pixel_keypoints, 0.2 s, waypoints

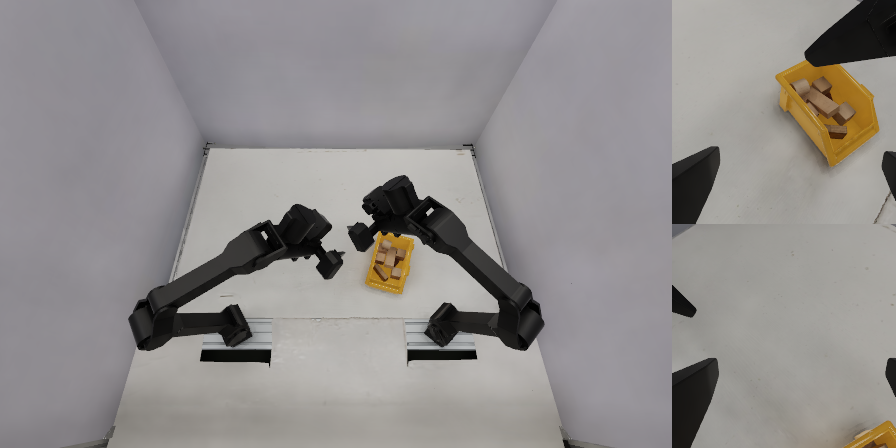R 69 -14 801, -57 -7 82, 69 -58 43, 86. L -13 46 793, 62 -2 78, 59 67 -45, 86. Camera 987, 1 -48 -87

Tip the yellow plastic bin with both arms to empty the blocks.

R568486530522495530551478535 L468526531512539524483514536
